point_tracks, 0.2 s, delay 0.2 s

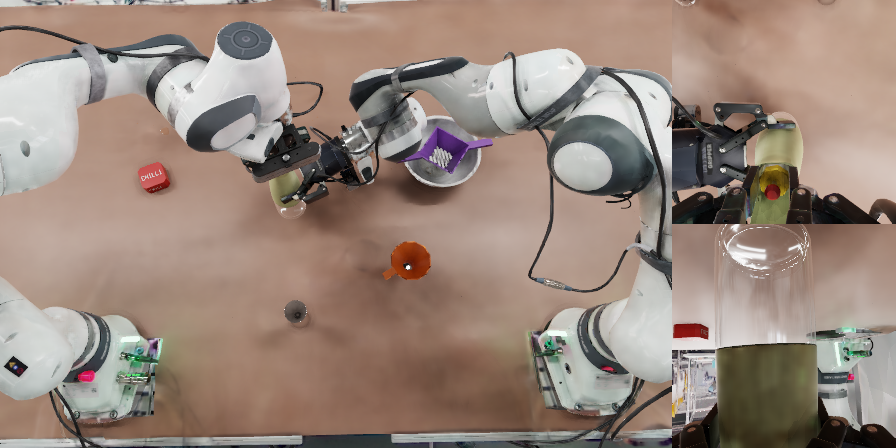R -130 -84 1006, -89 45 9, 41 86 -31, 69. L -114 -119 897, 2 34 94, -91 40 -13, 25. Camera 1055, -1 -33 -94
0: (325.4, 162.1, 0.995)
1: (271.2, 170.8, 1.019)
2: (285.7, 203.5, 0.992)
10: (270.2, 133.4, 0.785)
11: (269.2, 169.3, 0.895)
12: (289.8, 160.9, 0.900)

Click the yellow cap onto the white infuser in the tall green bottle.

0: (325.4, 161.8, 0.995)
1: (274.4, 177.6, 1.013)
2: (282.3, 195.5, 0.998)
10: (270.8, 132.9, 0.785)
11: (265.2, 170.6, 0.894)
12: (294.8, 158.5, 0.902)
